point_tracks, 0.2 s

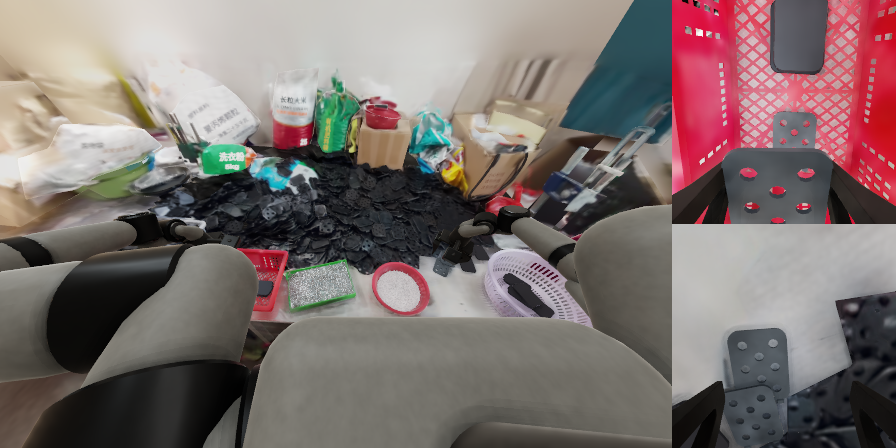R 400 122 697, -12 73 67, -80 -47 37, 72. L -364 123 610, 21 67 71, -5 73 -68, 54. Base. Camera 678, 0 -70 -72
0: (462.2, 234.4, 0.616)
1: (456.6, 263.6, 0.680)
2: (431.6, 250.3, 0.714)
10: (196.6, 239.2, 0.525)
11: (218.3, 272.3, 0.585)
12: (228.8, 252.6, 0.635)
base: (0.000, 0.000, 0.000)

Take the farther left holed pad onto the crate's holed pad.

0: (461.8, 242.5, 0.626)
1: (459.0, 269.1, 0.692)
2: (433.4, 257.3, 0.727)
10: (189.8, 243.2, 0.525)
11: (209.4, 274.9, 0.589)
12: (219.1, 257.8, 0.633)
